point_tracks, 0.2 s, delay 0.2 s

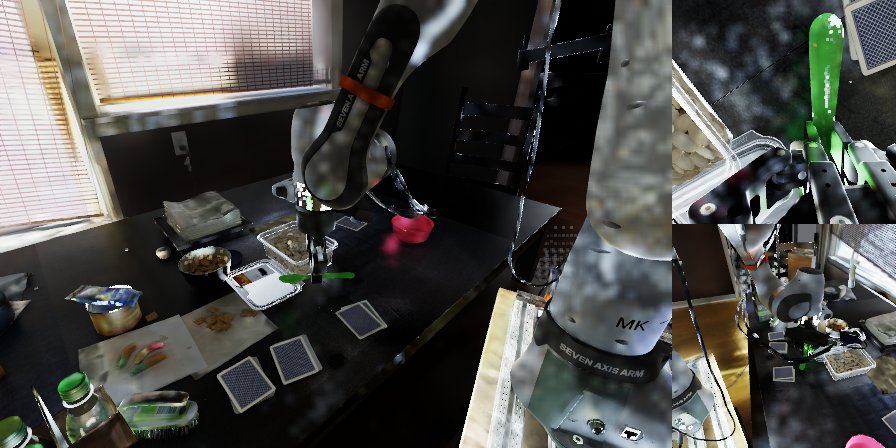R -41 107 712, -1 88 47, 18 47 -86, 14. Camera 493, 0 -89 -46
0: (315.7, 224.7, 0.655)
1: (315.7, 270.2, 0.727)
2: (317.8, 279.8, 0.698)

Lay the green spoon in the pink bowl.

0: (322.5, 211.8, 0.642)
1: (322.6, 261.7, 0.707)
2: (324.2, 267.2, 0.689)
